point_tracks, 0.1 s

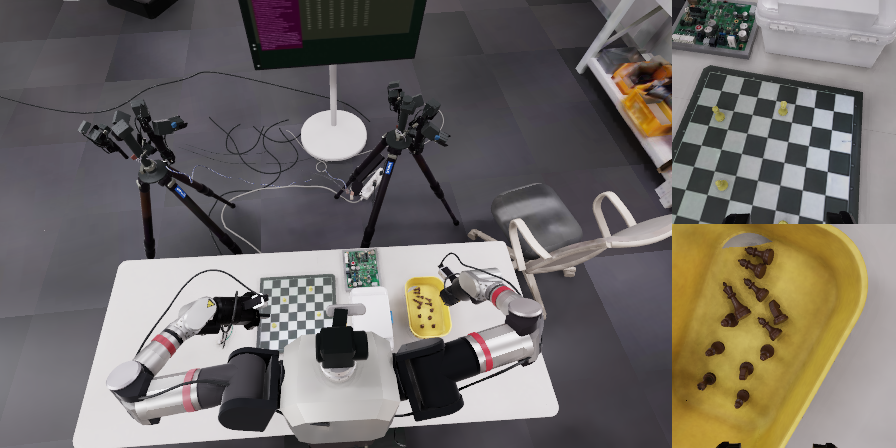R 437 283 1361, -12 43 90, 89 -35 28, 30. L -248 300 1229, 69 16 71, 27 84 -46, 30. Camera 1497, -1 -48 -88
0: (463.5, 289.7, 1.253)
1: (444.5, 300.4, 1.354)
2: (454.9, 295.1, 1.368)
10: (233.5, 310.8, 1.144)
11: (265.8, 317.4, 1.218)
12: (263.2, 303.7, 1.240)

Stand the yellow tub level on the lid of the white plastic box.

0: (467.2, 292.4, 1.263)
1: (447.3, 300.7, 1.367)
2: (459.1, 298.7, 1.376)
10: (233.6, 310.8, 1.144)
11: (265.8, 317.5, 1.217)
12: (263.2, 303.6, 1.241)
